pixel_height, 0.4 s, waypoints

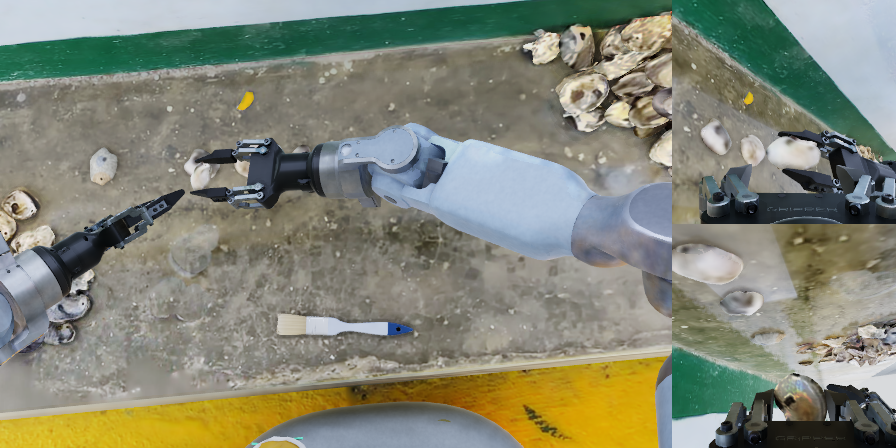R -186 1103 316, -94 34 5, -9 -11 -99, 45. L -223 1076 280, 68 41 61, 55 -83 -6, 76. Camera 1207, 0 98 22, 100 0 0

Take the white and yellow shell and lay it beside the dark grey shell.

R200177104500500500455 L194180114505503499501
